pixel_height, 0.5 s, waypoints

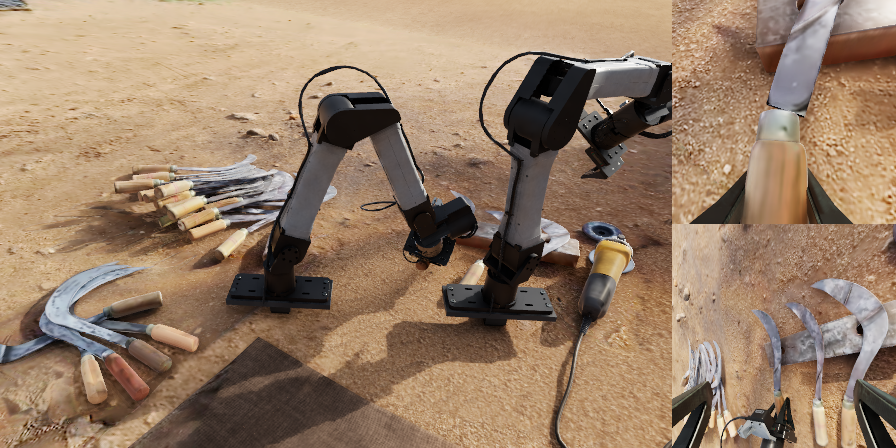R 510 425 941, -24 74 63, 60 62 -51, 98. L 230 670 923, 22 71 67, 89 13 -44, 29. Camera 701, 0 54 84, 100 0 0

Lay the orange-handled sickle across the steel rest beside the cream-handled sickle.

R572155276500500500501 L431252031500498500522
